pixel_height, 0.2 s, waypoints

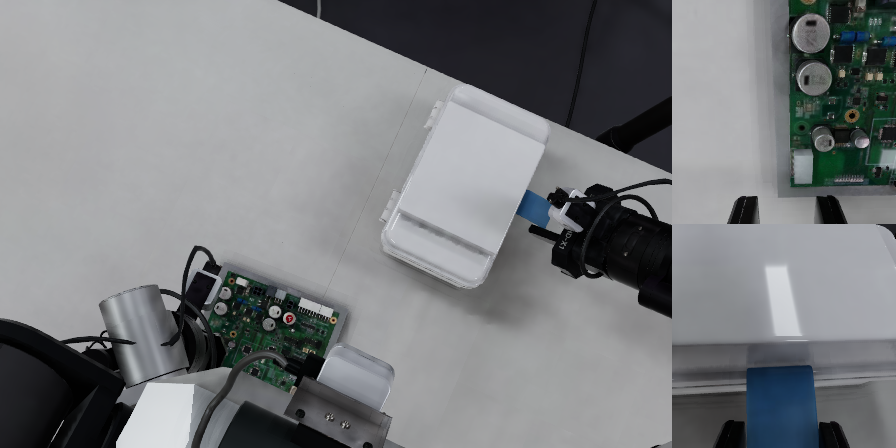R 288 1062 177, -62 66 43, 51 -8 86, 37. L -202 1101 1, 0 100 1, 93 0 -36, 27. Camera 1166, 0 99 16, 100 0 0

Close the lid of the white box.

R550216104500501501513 L187349065500500500499
